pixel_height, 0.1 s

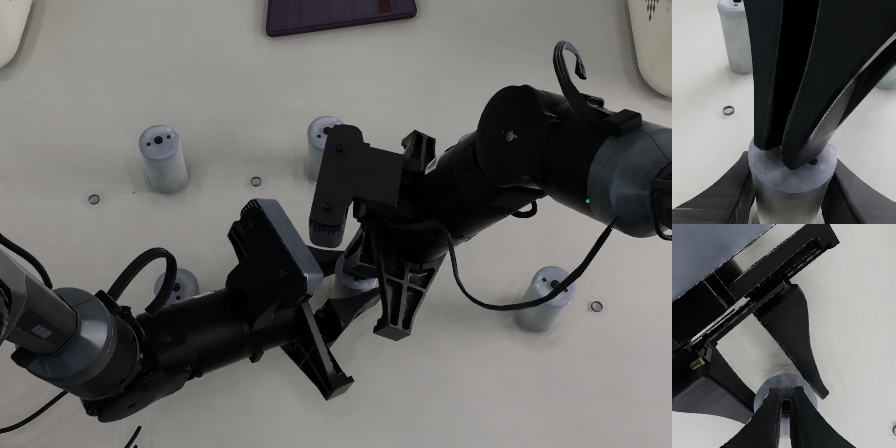R 40 618 290, -43 90 6, 17 1 99, 8. L 37 661 290, 78 40 47, 51 1 -86, 35. Camera 701, 3 89 46, 100 -3 0

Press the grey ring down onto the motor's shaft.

R359256091502498500502 L354281039500500500491
